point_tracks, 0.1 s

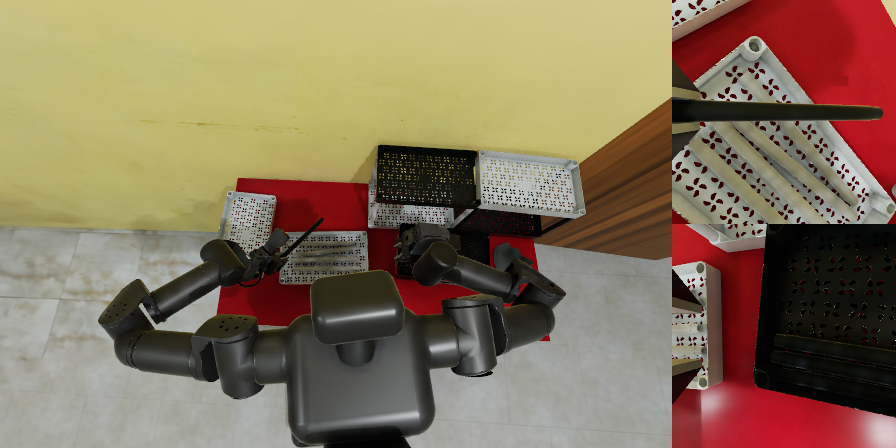R 210 92 1140, -25 30 92, -1 95 -32, 34. L -192 119 1204, 30 -1 96, 73 64 -22, 17. Camera 1290, -1 -31 -95
0: (416.2, 242.7, 1.030)
1: (398.9, 243.9, 1.149)
2: (399.8, 259.9, 1.132)
10: (264.3, 261.9, 1.089)
11: (284.9, 261.6, 1.200)
12: (277.6, 254.6, 1.208)

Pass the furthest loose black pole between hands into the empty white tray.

0: (416.2, 242.7, 1.030)
1: (398.9, 243.9, 1.149)
2: (399.8, 259.9, 1.131)
10: (255.5, 261.9, 1.095)
11: (273.9, 258.5, 1.209)
12: (269.6, 255.2, 1.213)
